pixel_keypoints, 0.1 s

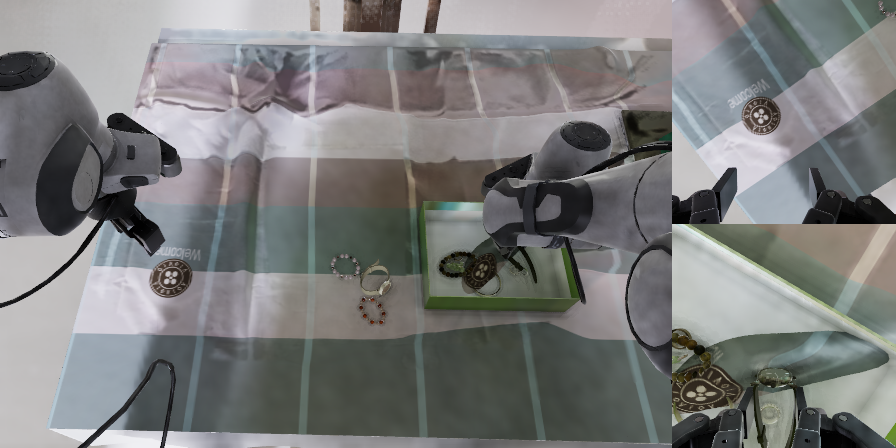R 352 47 1026, 1 49 87, 88 -42 22, 36. L -305 20 797, 0 48 88, 80 53 -29, 63. Camera 964, 0 -48 -88

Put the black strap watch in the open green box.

R696490502672537506680531498 L274458500321540501287499499
